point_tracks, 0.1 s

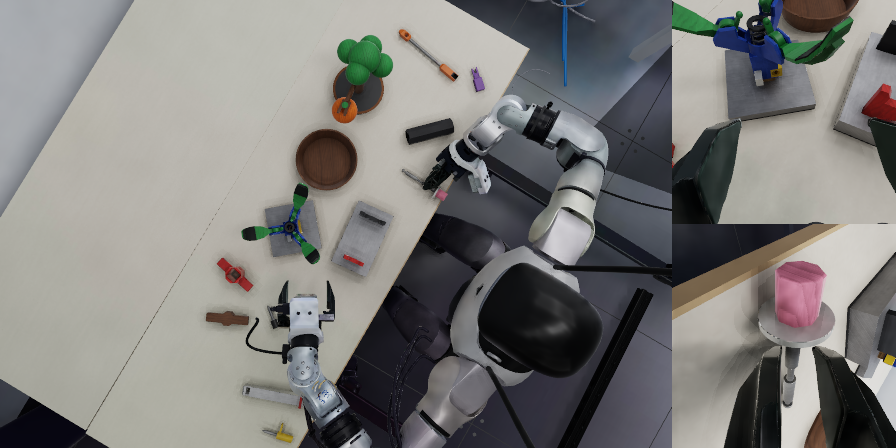R 196 -86 1066, -54 52 67, -48 47 -75, 18. L -55 119 960, 1 -79 61, 100 0 -2, 69. Camera 1083, 0 -4 -100
0: (469.6, 148.4, 0.986)
1: (432.0, 179.7, 1.080)
2: (425.9, 187.0, 1.052)
10: (304.0, 346.2, 0.887)
11: (330.6, 286.9, 0.960)
12: (283.8, 286.7, 0.961)

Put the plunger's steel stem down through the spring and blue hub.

0: (468.7, 149.2, 0.987)
1: (430.2, 182.8, 1.074)
2: (427.0, 186.7, 1.059)
10: (304.1, 346.3, 0.887)
11: (330.8, 287.0, 0.960)
12: (283.7, 286.8, 0.961)
